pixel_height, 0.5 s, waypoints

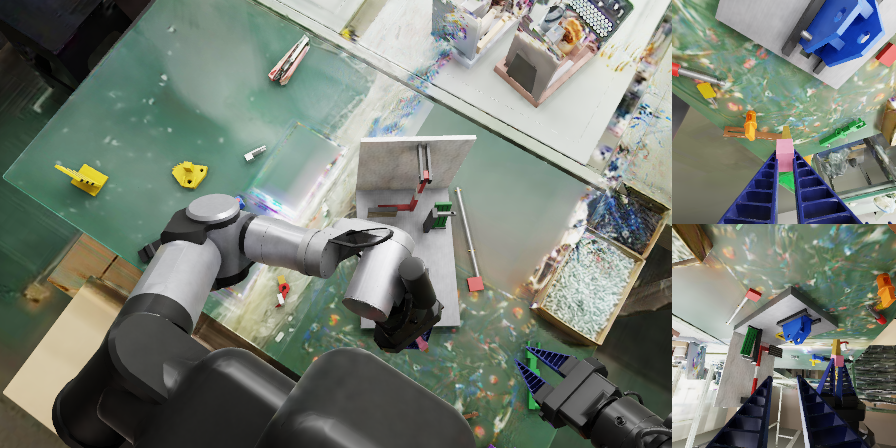R 316 922 36, -42 71 56, -71 12 -69, 27. L 150 979 66, 30 92 -24, 80 -10 60, 15. Camera 1130, 0 96 28, 100 0 0

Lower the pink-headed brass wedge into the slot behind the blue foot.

R527358208500500500501 L422327132508445529485
